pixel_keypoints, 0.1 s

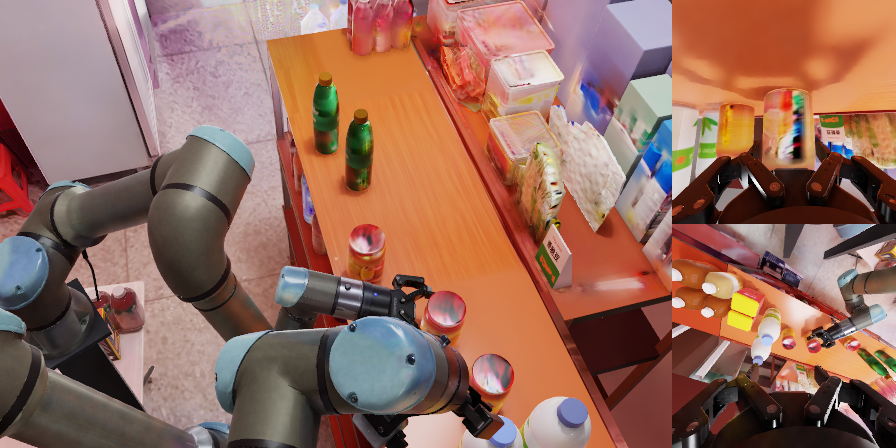R 148 192 771, 37 27 89, -62 -64 45, 88. L 207 181 1204, 97 21 12, 10 -80 59, 87. Camera 1539, 0 -59 -80

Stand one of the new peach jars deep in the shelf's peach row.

L552621496612603496612678496
